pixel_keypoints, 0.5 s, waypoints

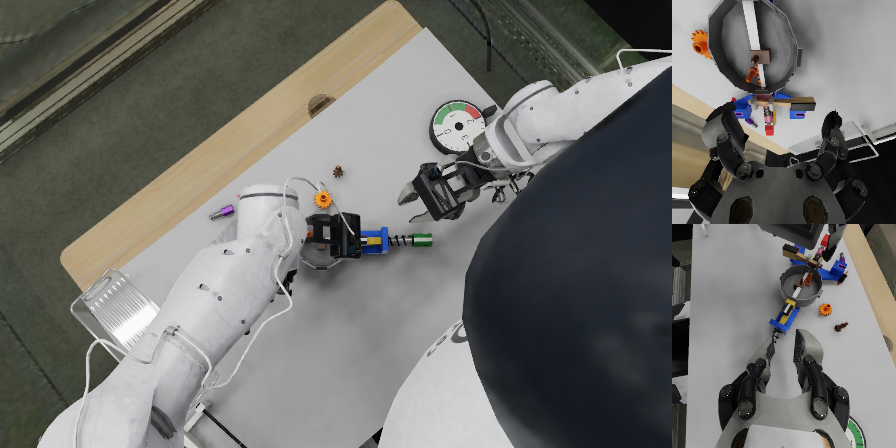R 117 -21 984, -71 50 49, -49 -86 16, 27. L -84 51 1001, 0 18 98, 3 98 -18, 108. Camera 1082, 0 -18 -98

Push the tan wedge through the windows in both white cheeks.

R634420500579497500567464500 L441533517448608515448492514
